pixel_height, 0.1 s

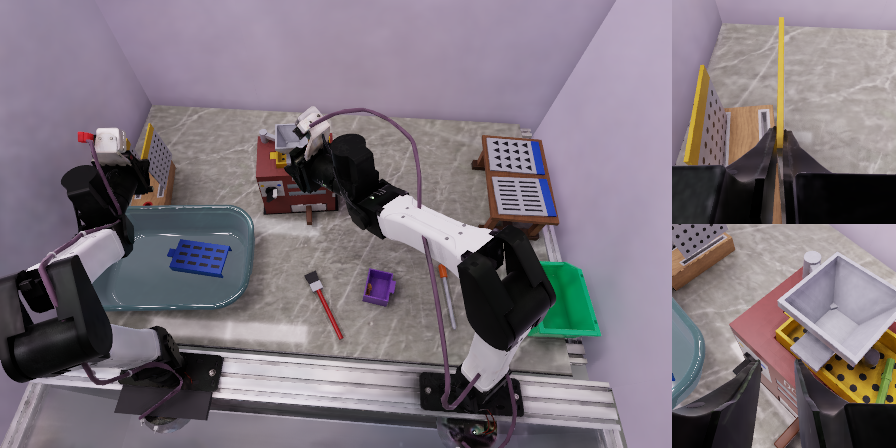R -85 630 503, -73 21 65, 66 1 75, 25. L -423 670 538, 0 13 99, 100 -1 0, 4. Camera 849, 1 87 50, 100 -1 0

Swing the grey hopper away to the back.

R293164219500500500501 L136162176504492501496
